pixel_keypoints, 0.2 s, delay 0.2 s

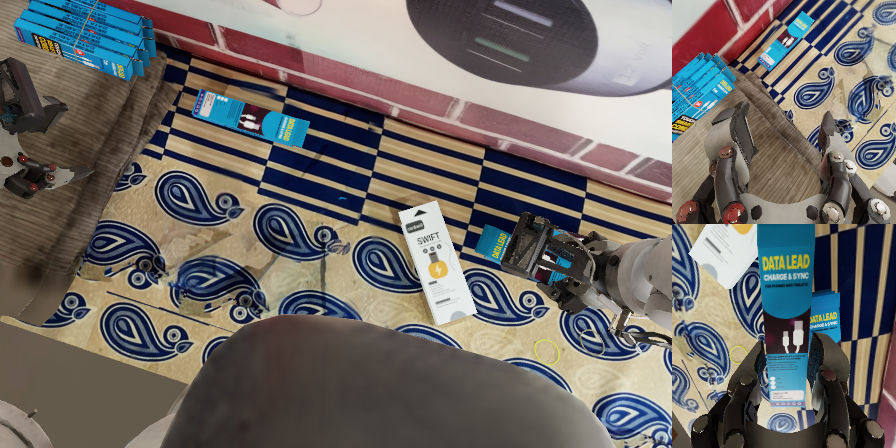R 275 59 924, -31 2 95, 43 -89 16, 42. L -309 -93 847, 67 -21 71, 43 89 -14, 64. Camera 1013, 0 -16 -99

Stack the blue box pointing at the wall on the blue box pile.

R829593501755622501763560500 L138404500252431500224333500
